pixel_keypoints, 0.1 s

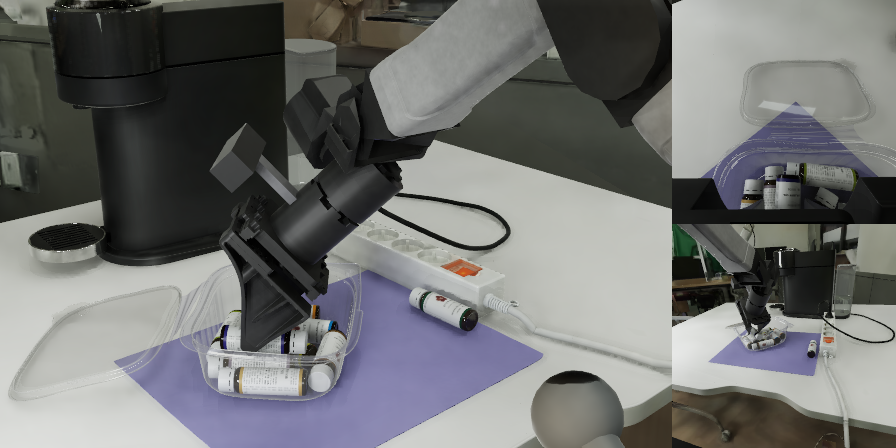R -73 100 766, -73 63 27, 4 -36 93, 38. Camera 421, 0 -93 -37

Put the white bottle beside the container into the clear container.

R531467476430613479437575475
